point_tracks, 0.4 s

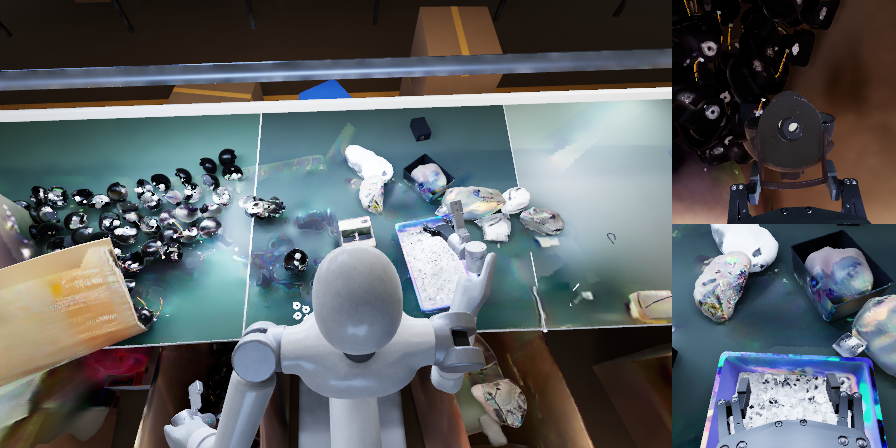R 369 -3 1245, -22 -42 88, 96 -26 11, 71. L -399 726 1263, 24 39 89, 77 -63 6, 59. Camera 1288, -1 -47 -89
0: (452.6, 238.0, 1.139)
1: (424.3, 226.5, 1.240)
2: (446.9, 220.1, 1.250)
10: (211.3, 421.8, 1.156)
11: (237.9, 410.4, 1.265)
12: (221.1, 424.5, 1.260)

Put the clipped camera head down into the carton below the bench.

10: (215.0, 422.6, 1.177)
11: (235.2, 416.5, 1.285)
12: (226.9, 423.3, 1.280)
